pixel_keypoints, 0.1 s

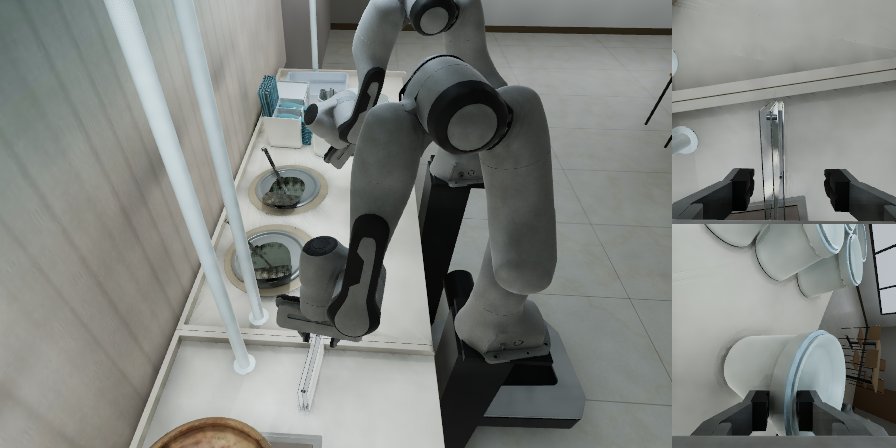R 86 -269 1523, 59 26 77, 61 -77 -20, 20. L -38 274 992, -2 82 57, 97 15 -17, 52. Camera 1031, -1 -71 -70

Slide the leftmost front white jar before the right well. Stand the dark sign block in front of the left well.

R495376487514402482518395483 L479627499496685498464676499
